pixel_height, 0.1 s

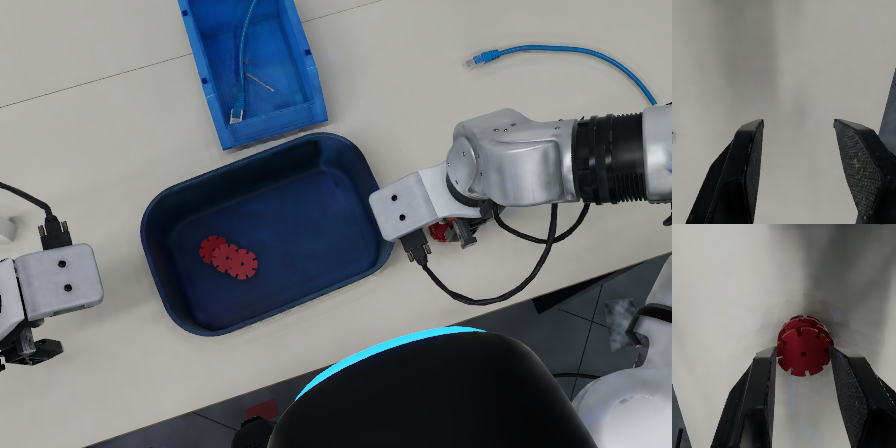R 117 661 208, -5 100 -4, -34 2 94, 30. L -258 593 88, 13 99 4, 34 -1 -94, 41. Camera 693, 0 96 30, 100 0 0

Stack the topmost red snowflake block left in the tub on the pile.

R447220033501500500497 L049325100500500500499
